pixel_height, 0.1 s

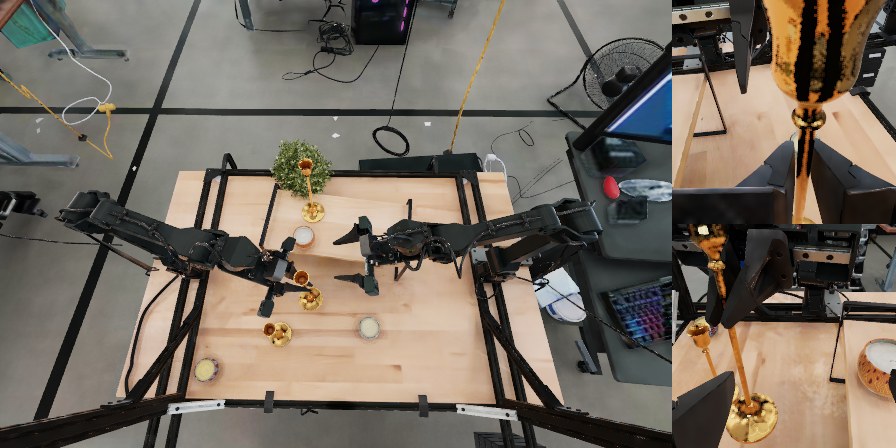R 3 676 215, -94 34 -4, -5 -1 100, 79. L -69 678 151, 88 42 -23, -25 0 -97, 6. Camera 928, 0 91 42, 100 0 0

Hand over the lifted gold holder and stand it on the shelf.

R338271239500502502501 L307287250500500500494
